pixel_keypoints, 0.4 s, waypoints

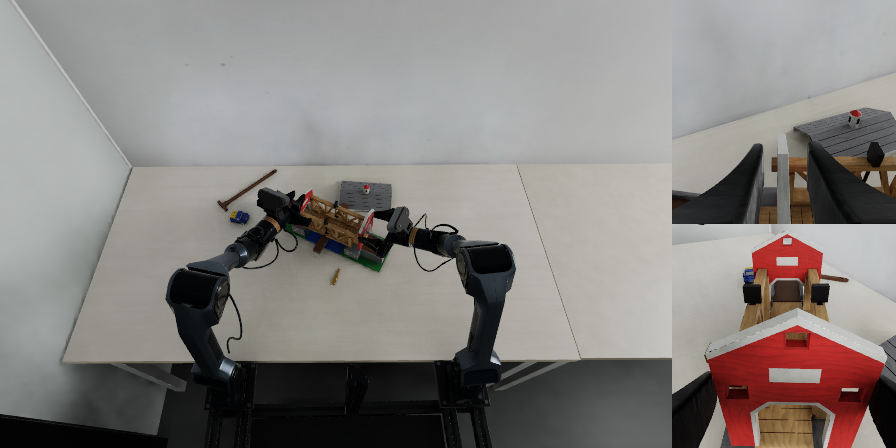R 99 9 1107, -85 -21 47, 45 -75 48, 92. L -113 -76 1086, 44 -60 67, 89 37 -25, 25. Camera 1070, -1 -53 -85

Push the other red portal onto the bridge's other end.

R571520500527519507537492489 L438498500469466499453455501
